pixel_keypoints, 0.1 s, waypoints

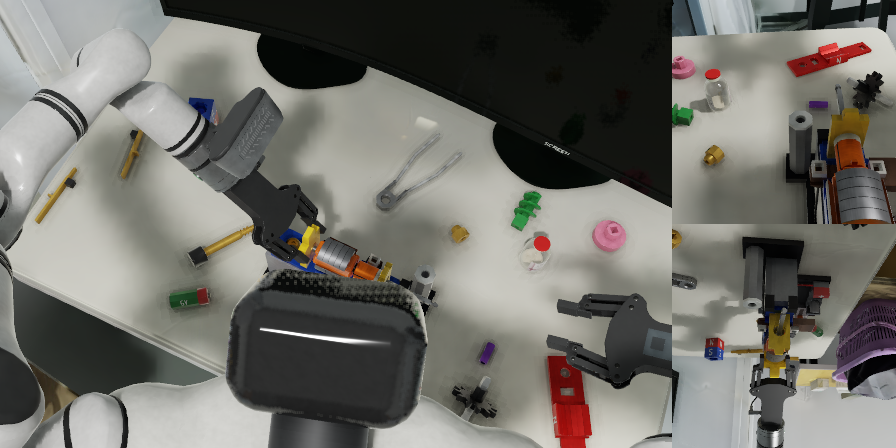R 228 101 704, -87 -18 46, -37 86 -35, 32. L -38 21 921, 63 58 52, -45 81 -37, 40. Camera 981, 0 -42 -91

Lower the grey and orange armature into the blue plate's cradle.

R858699502735620500723684503 L407441502467534510474515494
